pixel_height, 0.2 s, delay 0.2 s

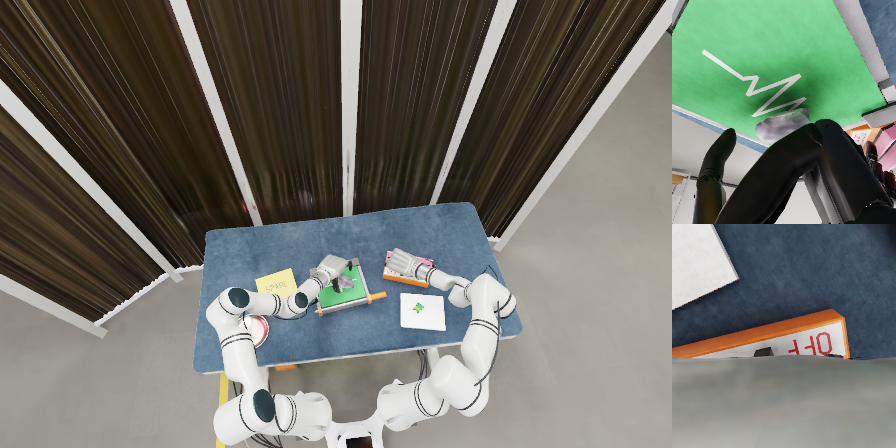R 211 1243 604, 1 100 0, -88 0 48, 47, tips -20 91 117, -35 129 136, -30 86 77, -42 86 60, -61 80 54. L -3 1192 540, 45 86 -23, 46 0 89, 89, tips 16 74 132, 33 150 143, 31 83 84, 45 84 68, 61 80 58. Camera 1296, -2 83 55, 100 3 0

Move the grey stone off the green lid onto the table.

R399270054500500500499t500500500i500500500 L344281093500500500498t500500500i500500500
